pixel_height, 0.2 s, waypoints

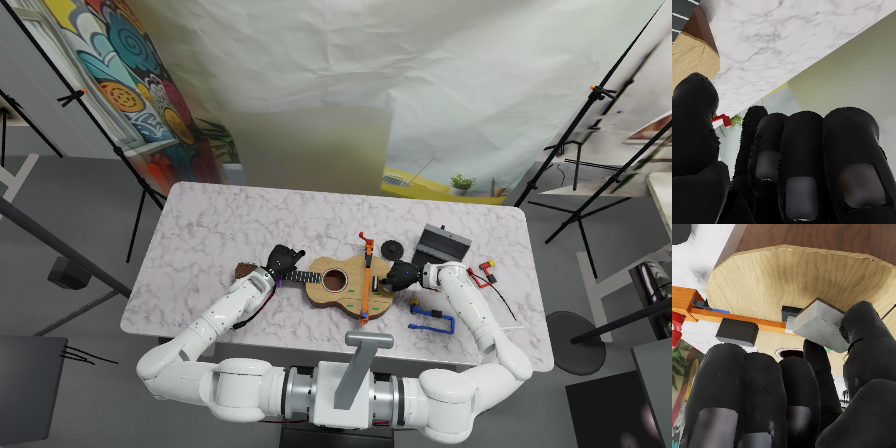R 200 1297 487, -41 84 -35, 80 16 -57, 24, tips 19 -136 208, 31 -153 191, 12 -122 113, 25 -126 115, 25 -115 98. L -146 1254 564, 43 88 18, 31 -34 89, 34, tips -18 146 192, -6 179 196, -9 130 109, -4 126 98, 9 126 85. Camera 1416, 0 87 50, 100 0 0

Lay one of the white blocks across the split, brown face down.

R384291118501473500476t500500500i500500500 L295261162501500500503t500500500i500499500r500500500
